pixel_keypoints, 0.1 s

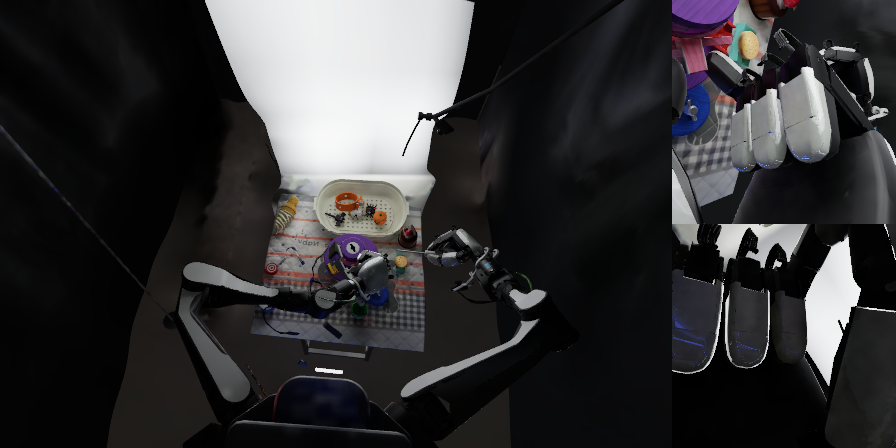R 281 86 1181, -97 -11 20, -22 69 -69, 13, tips 36 90 69, 38 51 74, 22 74 7, 37 72 -7, 50 71 -23. L 73 127 1150, -6 9 99, 92 -39 9, 13, tips 25 -90 76, 25 -50 77, 19 -76 9, 34 -74 0, 49 -77 -18. Camera 1162, 1 -52 -86

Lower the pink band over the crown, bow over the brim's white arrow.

R636551500594539496594547504t500501500i500500500 L531568509528565507522569508t500500500i500500500
